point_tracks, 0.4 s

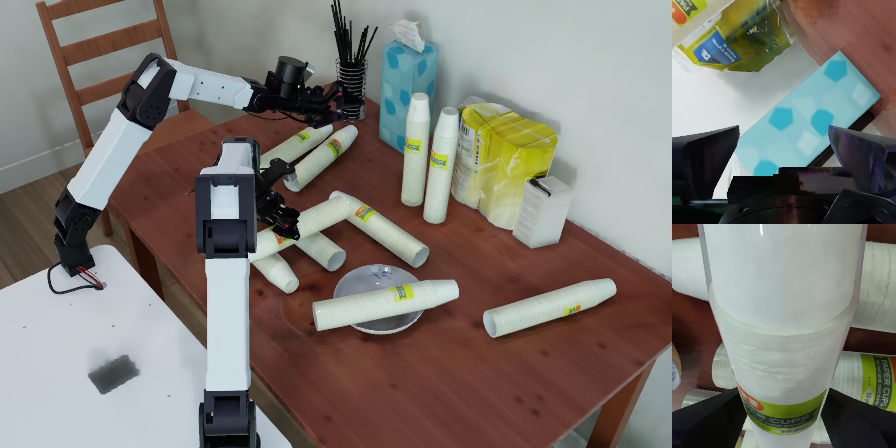R -95 16 1401, 47 57 67, -59 -36 72, 46. L 37 -265 1592, 90 6 44, -44 26 86, 79. Camera 988, 0 -77 -64
0: (257.0, 196.8, 1.320)
1: (298.3, 237.9, 1.377)
2: (280.9, 226.1, 1.425)
10: (304.3, 102.5, 1.540)
11: (342.2, 118.2, 1.635)
12: (361.9, 101.0, 1.550)

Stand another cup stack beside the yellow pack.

0: (263.2, 176.5, 1.294)
1: (300.6, 218.6, 1.360)
2: (288.6, 208.1, 1.394)
10: (304.3, 102.6, 1.540)
11: (342.1, 118.3, 1.636)
12: (361.9, 100.9, 1.550)
